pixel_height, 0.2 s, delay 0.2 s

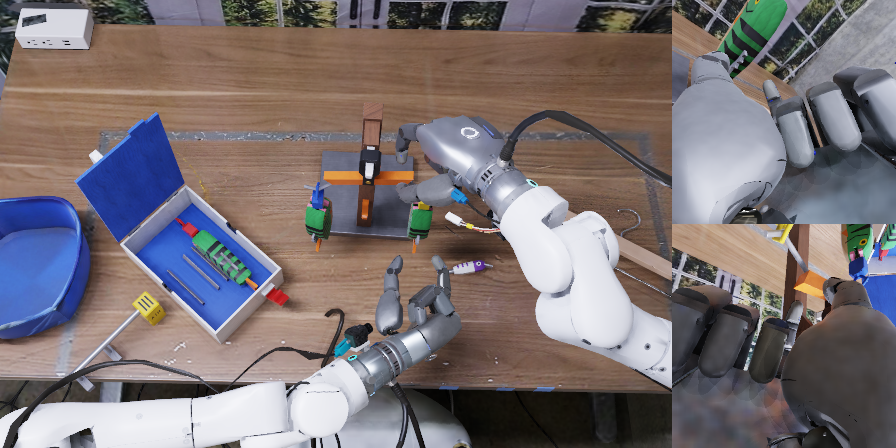R 90 859 453, -29 95 14, -5 13 -99, 28, tips -72 -142 226, -70 -178 227, -35 -148 128, -15 -150 123, 1 -156 118. L 123 1021 388, -1 -14 99, 100 -1 1, 44, tips -61 143 222, -60 196 222, -27 155 120, -5 155 118, 13 161 109. Camera 1195, 0 92 40, 100 0 0

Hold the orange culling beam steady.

R406170346501500500502 L418267173500500500502t500500500i500500500r500500500
